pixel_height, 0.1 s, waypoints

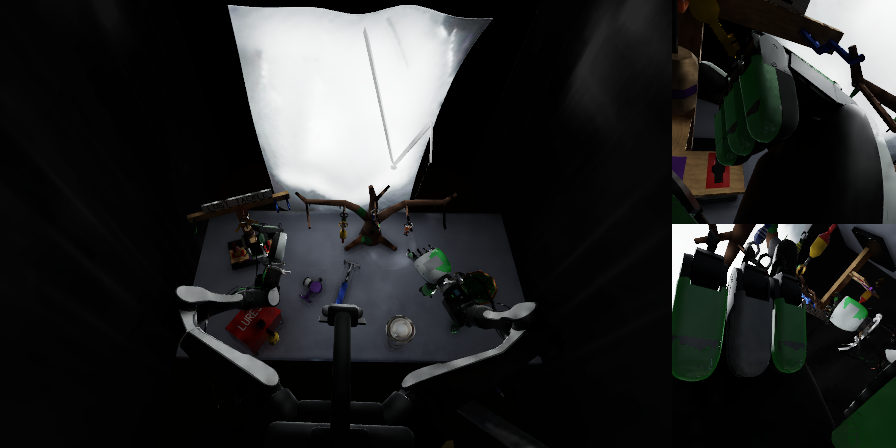R 261 1119 564, -61 77 19, 32 46 -83, 95, tips 33 134 68, 38 10 78, 23 75 5, 37 73 -8, 46 76 -27. L -290 1068 682, -80 20 57, 56 -8 82, 29, tips 21 -99 81, 22 -44 83, 17 -74 18, 35 -74 8, 51 -73 -3. Camera 1291, 0 83 56, 100 0 0

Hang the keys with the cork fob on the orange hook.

R417272171 L248231211500500501471t500499500i500501500
